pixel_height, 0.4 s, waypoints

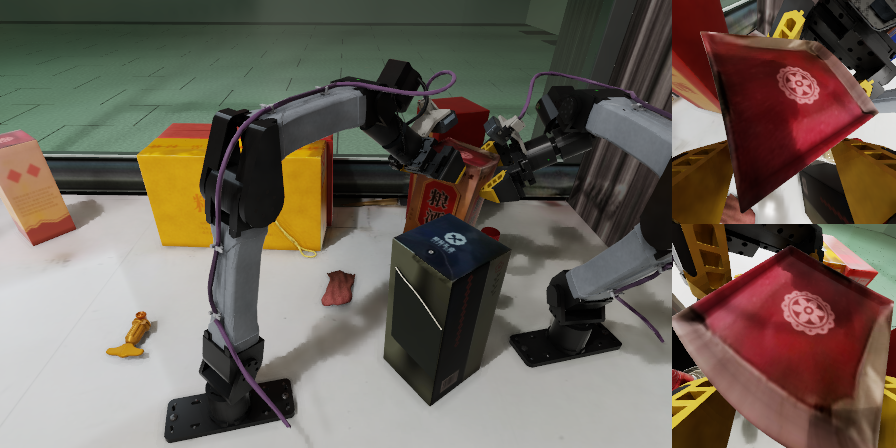R 282 358 732, -84 52 15, 9 -15 98, 88. L 196 344 721, 72 65 22, 47 -24 -85, 89. Camera 619, 0 54 84, 100 0 0

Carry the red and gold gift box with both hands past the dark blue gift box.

R438170283514468504499 L402178281493471504499
